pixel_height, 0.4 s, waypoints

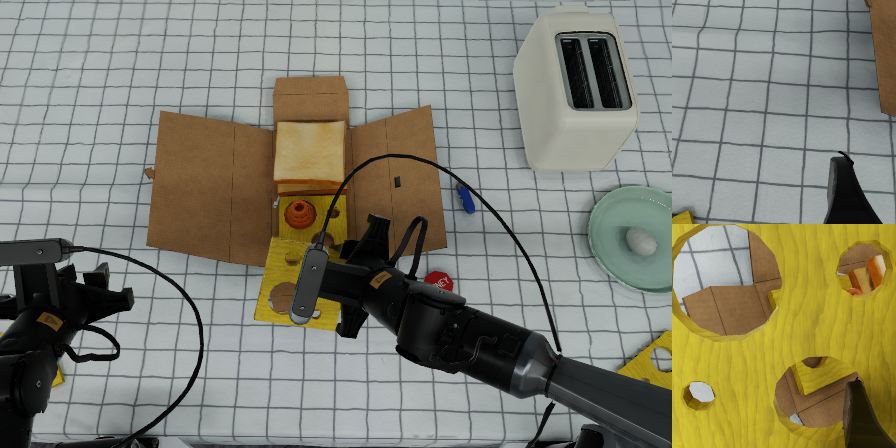R 1 686 246, -38 74 56, 27 -49 83, 21. L -306 669 221, -6 71 70, 100 2 7, 33. Camera 857, 0 92 39, 100 0 0

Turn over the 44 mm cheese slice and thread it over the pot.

R340237117445594517479 L086272192501500498499
